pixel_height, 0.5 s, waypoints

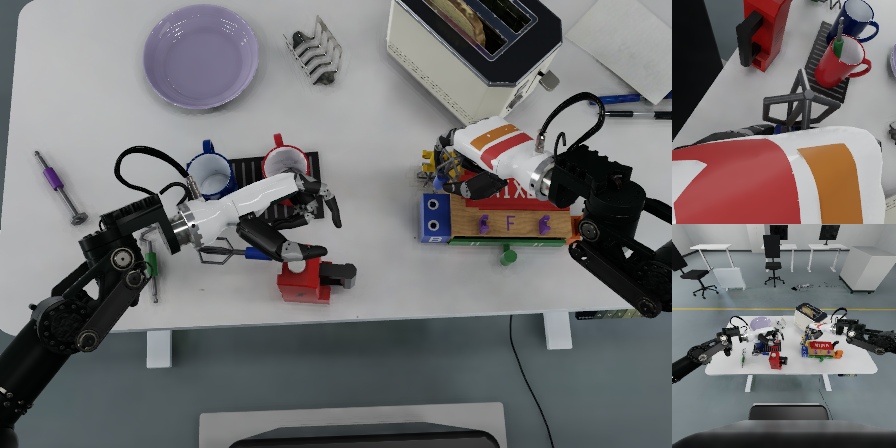R 145 888 307, -63 76 -15, -43 -18 89, 16, tips -50 111 194, -57 151 212, -55 106 159, -75 108 152, -96 111 146. L -8 789 199, 90 -12 -42, 44 19 88, 31, tips 34 110 188, 39 174 197, 42 129 142, 58 138 132, 77 146 123. Camera 1075, 0 97 26, 100 0 0

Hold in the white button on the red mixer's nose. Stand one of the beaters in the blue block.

R440188134500501497484t500499500i500500500 L298272265478478482499r500500500
